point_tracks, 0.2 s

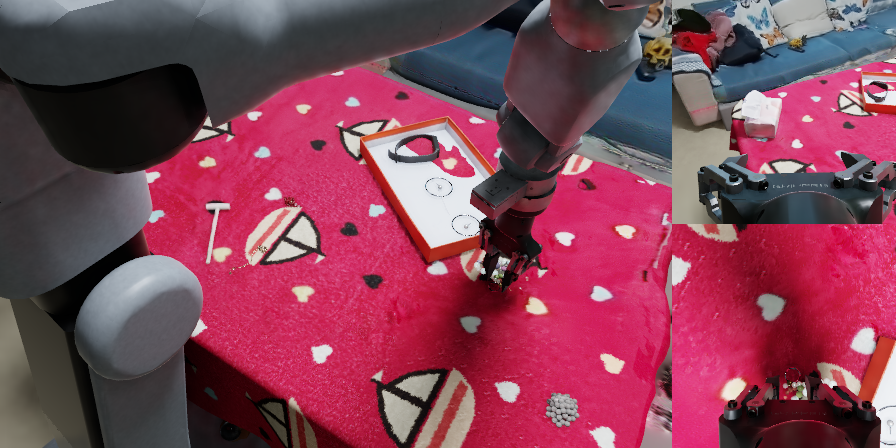R 248 89 961, 0 69 73, -62 -57 54, 28. L -351 -307 1025, 67 5 74, 55 63 -54, 102. Camera 780, 0 -68 -73
0: (512.5, 228.6, 0.874)
1: (508.6, 291.3, 0.948)
2: (485.3, 272.0, 0.974)
10: (49.1, 15.7, 0.936)
11: (136.6, 55.9, 0.992)
12: (109.7, 20.9, 1.058)

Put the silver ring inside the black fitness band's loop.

0: (511.6, 231.4, 0.878)
1: (507.9, 293.5, 0.952)
2: (484.4, 274.1, 0.978)
